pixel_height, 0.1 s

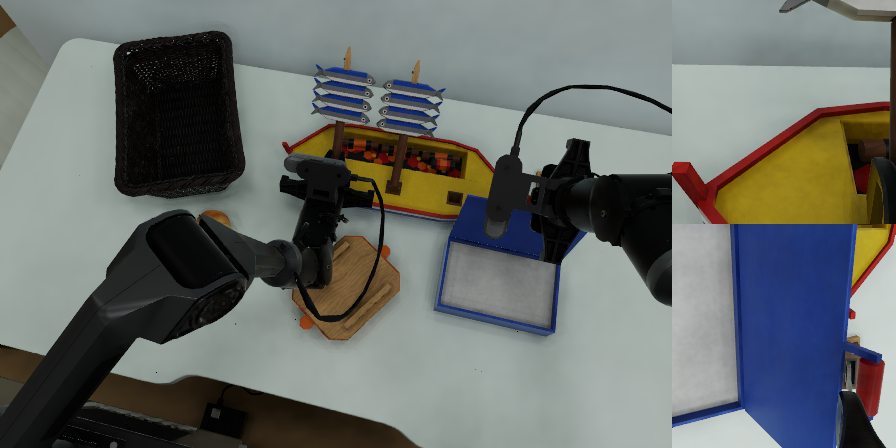R 270 622 277, 8 90 43, 20 -43 88, 30. L -1 752 408, 19 29 94, 98 -1 -19, 14. Camera 823, 0 93 37, 100 0 0

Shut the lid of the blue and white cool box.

R544200200500500500501 L335165062497501502486
